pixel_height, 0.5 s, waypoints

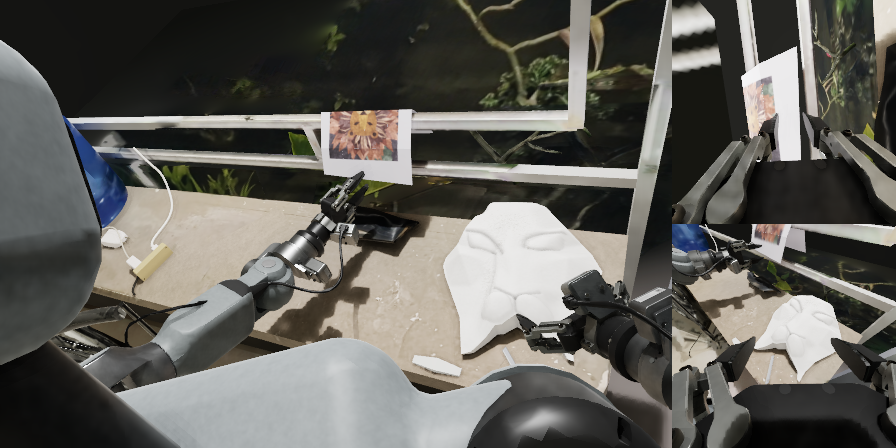R 104 657 388, -31 57 76, 93 1 37, 100. L -169 685 762, 64 -1 77, -4 100 5, 34. Camera 848, -23 70 67, 95 32 0

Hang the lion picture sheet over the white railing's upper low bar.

L341188223499500500501
